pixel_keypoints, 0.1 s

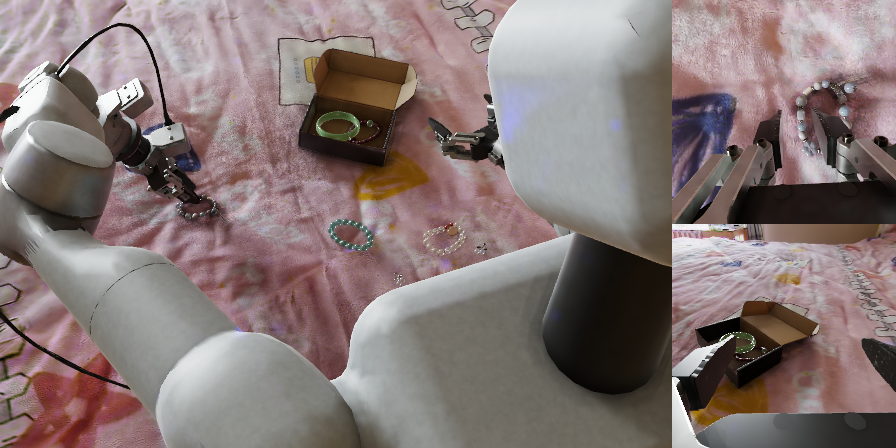R 184 -178 1143, -47 -55 69, 87 -41 26, 100. L -237 -50 1234, 42 40 82, 36 75 -55, 25. Camera 1021, -1 -54 -84

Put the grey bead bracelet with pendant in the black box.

L314405500361468502356443498
